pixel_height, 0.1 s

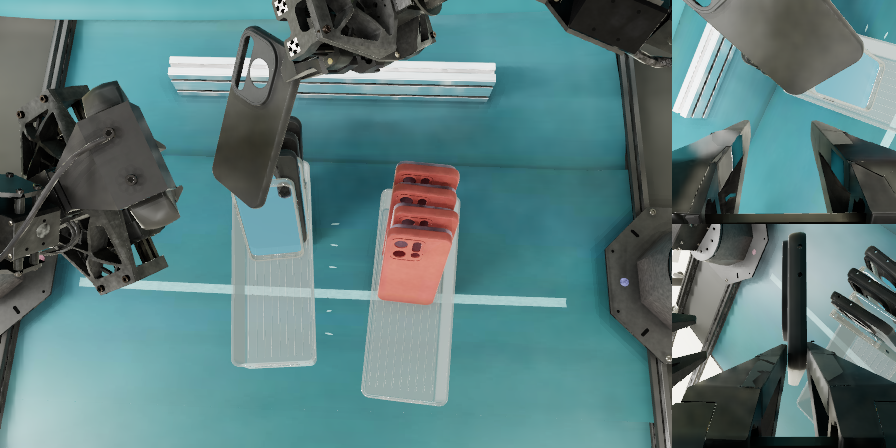R -41 464 282, -73 69 -1, 63 67 41, 9. L -163 483 191, 40 78 49, 38 35 -86, 34. Camera 790, -2 96 28, 100 2 0

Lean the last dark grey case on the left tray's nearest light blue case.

R291085331515481505491 L154186292488518494501
